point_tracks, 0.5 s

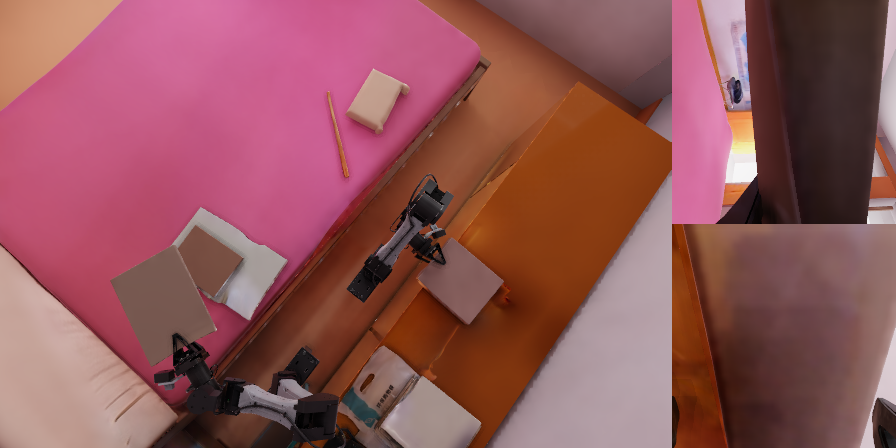R 377 139 1393, 72 70 -2, 8 -11 -99, 97. L -435 315 1035, -54 -83 12, 1 -15 -99, 21. Camera 1728, 0 -19 -98
0: (414.2, 238.9, 1.395)
1: (432.2, 261.7, 1.451)
2: (443.2, 261.2, 1.335)
10: (200.3, 376.1, 1.021)
11: (175.6, 339.1, 1.014)
12: (181.5, 336.8, 1.055)

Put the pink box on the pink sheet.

0: (414.0, 239.3, 1.394)
1: (434.6, 262.2, 1.419)
2: (440.0, 261.8, 1.363)
10: (200.3, 376.1, 1.021)
11: (177.1, 338.5, 1.025)
12: (180.0, 337.3, 1.044)
